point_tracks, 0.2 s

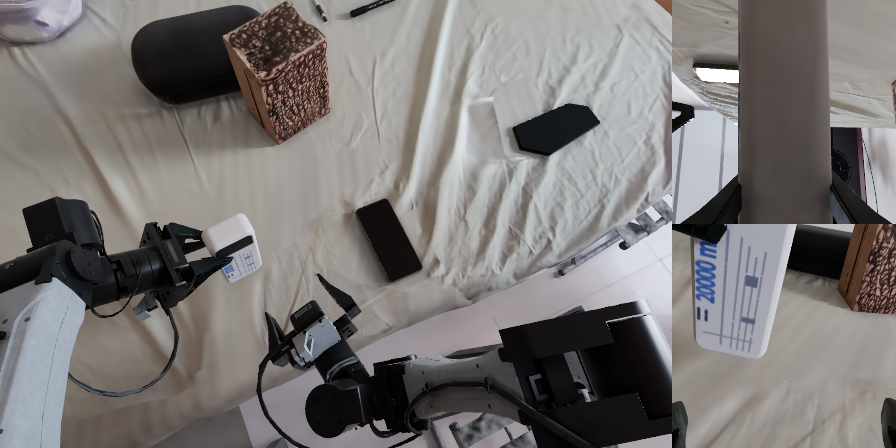R -61 120 603, -55 -69 47, 80 -59 9, 97. L -175 40 567, 70 -19 69, -53 -79 32, 38. Camera 708, 0 -35 -94
0: (339.8, 367.0, 0.547)
1: (266.2, 323.8, 0.598)
2: (327.0, 278.4, 0.608)
10: (129.9, 273.4, 0.484)
11: (208.8, 235.3, 0.576)
12: (225.6, 267.2, 0.558)

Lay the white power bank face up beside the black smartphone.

0: (324.2, 375.7, 0.538)
1: (248.1, 324.6, 0.570)
2: (316.6, 282.4, 0.591)
10: (127.9, 271.8, 0.476)
11: (215.1, 241.1, 0.557)
12: (221.0, 252.5, 0.551)
